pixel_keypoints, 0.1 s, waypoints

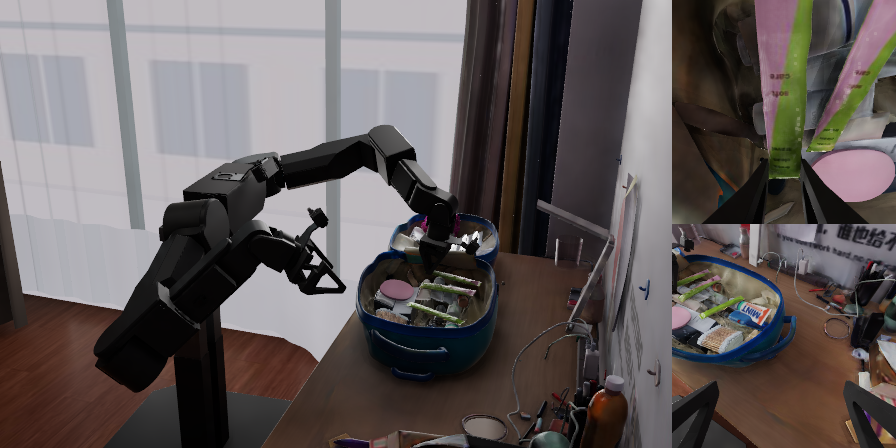R -6 102 1349, 82 43 37, 24 33 -91, 99. L 242 113 1785, -14 91 39, -40 31 -86, 24. Base. Camera 827, 0 -94 -34

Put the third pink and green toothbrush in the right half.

R445540500490561498505597502 L602507502592575504595567500 B500500500
